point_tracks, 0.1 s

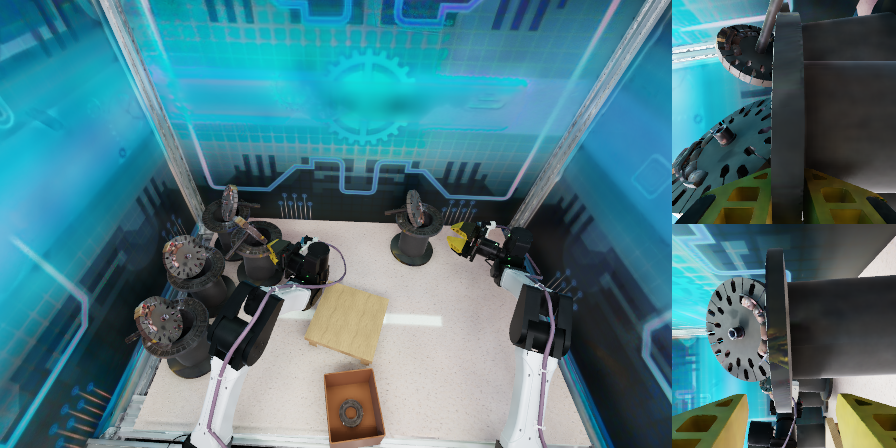R 368 31 992, -83 -40 38, -2 71 71, 43. L -190 70 922, -82 -42 40, -8 77 64, 13. Camera 895, 1 -68 -73
0: (491.2, 250.2, 0.946)
1: (455.3, 226.8, 0.969)
2: (449.6, 240.4, 1.014)
10: (302.9, 267.1, 0.874)
11: (271.5, 251.8, 0.932)
12: (270.9, 243.8, 0.911)

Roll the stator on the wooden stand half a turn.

0: (491.2, 250.2, 0.946)
1: (455.2, 226.9, 0.970)
2: (449.7, 240.2, 1.013)
10: (303.3, 264.2, 0.865)
11: (271.6, 246.8, 0.919)
12: (270.8, 242.3, 0.904)
